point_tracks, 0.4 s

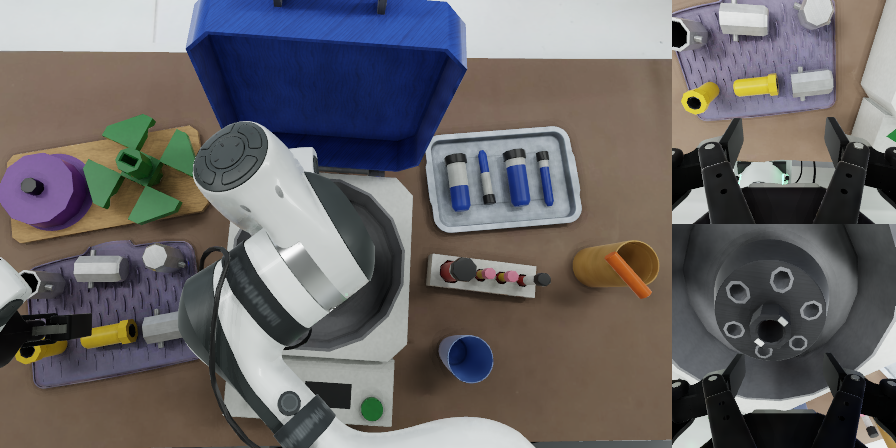R -14 49 670, 20 31 93, 66 -75 10, 74. L -361 133 558, -2 16 99, 100 -6 3, 68. Camera 851, 2 -16 -99
0: (306.4, 233.8, 0.558)
1: (307.1, 278.7, 0.665)
2: (346.8, 233.1, 0.675)
10: (-14.5, 334.9, 0.440)
11: (92.5, 323.9, 0.560)
12: (23.8, 328.6, 0.557)

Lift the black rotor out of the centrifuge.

0: (291.8, 233.5, 0.582)
1: (293.8, 278.8, 0.687)
2: (332.2, 234.9, 0.699)
10: (-14.5, 335.0, 0.440)
11: (92.6, 323.9, 0.560)
12: (23.6, 328.6, 0.557)
